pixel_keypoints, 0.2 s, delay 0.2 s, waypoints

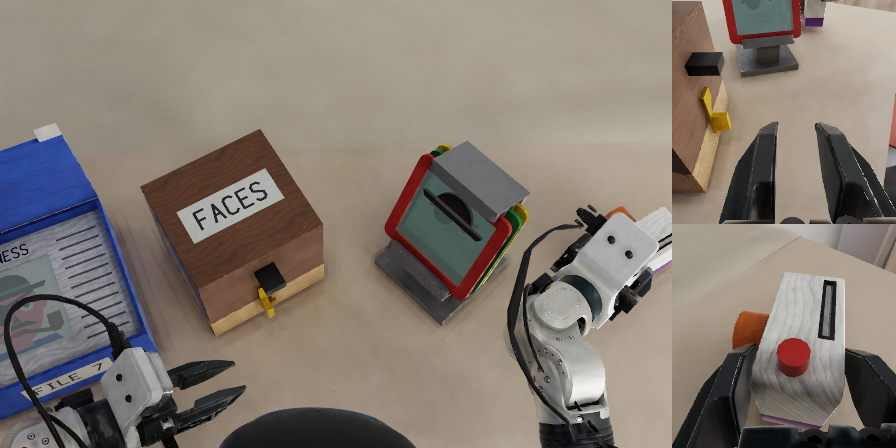R 299 32 858, 65 -35 68, 69 65 -33, 50. L -100 144 769, 84 -28 46, 48 78 -40, 21. Camera 859, 1 -45 -89

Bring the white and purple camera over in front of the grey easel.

R734717457743583456768604479 L269807500404763498383700502
